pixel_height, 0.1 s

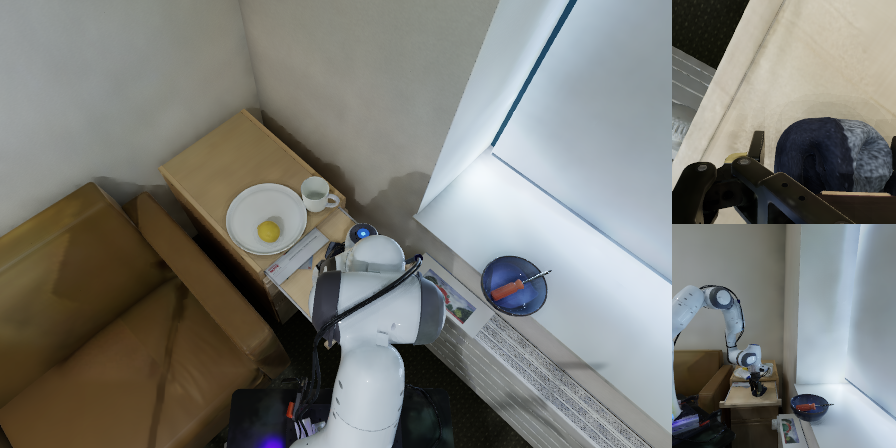R 87 1308 450, 1 100 1, -95 0 30, 89. Camera 1290, 2 90 44, 100 -2 0

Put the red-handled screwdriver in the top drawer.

R359273053499500500501
